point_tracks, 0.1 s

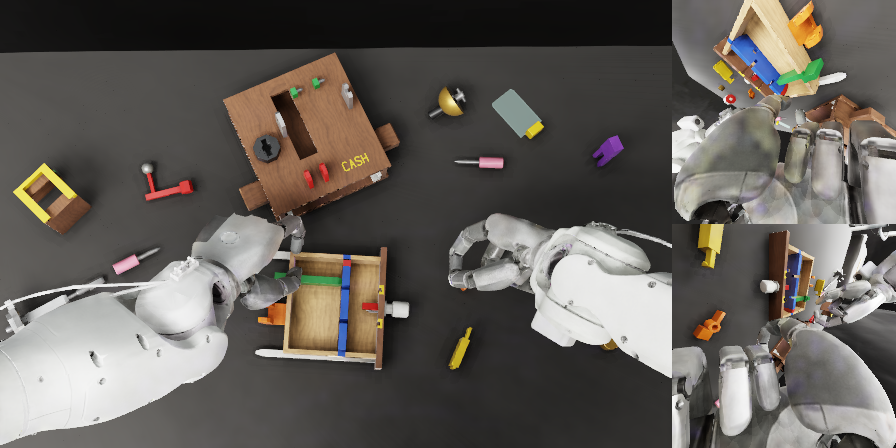R 143 58 959, -64 44 63, -34 58 -75, 0, tips -42 -88 187, -40 -93 186, -23 -75 100, -5 -78 94, 15 -85 83. L -49 46 966, 42 21 88, -4 -97 25, 16, tips -39 84 193, -38 108 192, -17 77 102, 2 78 96, 21 80 84. Camera 1026, 0 -23 -97
0: (525.9, 228.8, 0.883)
1: (451.6, 265.4, 0.966)
2: (448.0, 275.3, 0.951)
3: (-0.042, -0.088, 0.187)
4: (-0.040, -0.093, 0.186)
5: (-0.023, -0.075, 0.100)
6: (-0.005, -0.078, 0.094)
7: (0.015, -0.085, 0.083)
10: (247.8, 242.4, 0.860)
11: (296.7, 246.1, 0.971)
12: (297.5, 274.2, 0.962)
13: (-0.039, 0.084, 0.193)
14: (-0.038, 0.108, 0.192)
15: (-0.017, 0.077, 0.102)
16: (0.002, 0.078, 0.096)
17: (0.021, 0.080, 0.084)

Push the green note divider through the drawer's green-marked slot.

0: (525.8, 228.8, 0.883)
1: (451.6, 265.4, 0.966)
2: (448.0, 275.3, 0.951)
3: (-0.042, -0.088, 0.188)
10: (299.2, 235.1, 0.868)
11: (333.5, 240.6, 0.983)
12: (334.5, 269.7, 0.973)
13: (-0.039, 0.085, 0.192)
14: (-0.038, 0.107, 0.192)
